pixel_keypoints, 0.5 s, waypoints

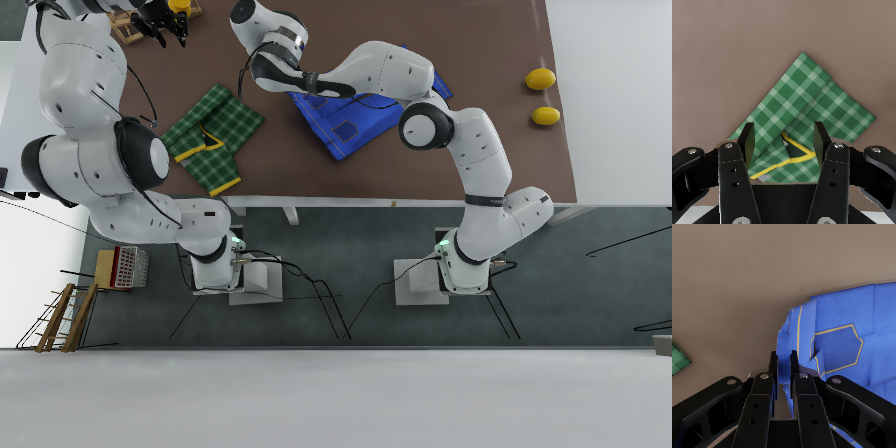R -159 -436 1192, 16 15 98, 91 -40 -9, 12. L -446 -497 1024, 0 25 97, 100 -3 1, 50. Camera 1139, 0 -25 -97

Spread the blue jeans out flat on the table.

R438264498440303499460289497 L318177500352230500324231500
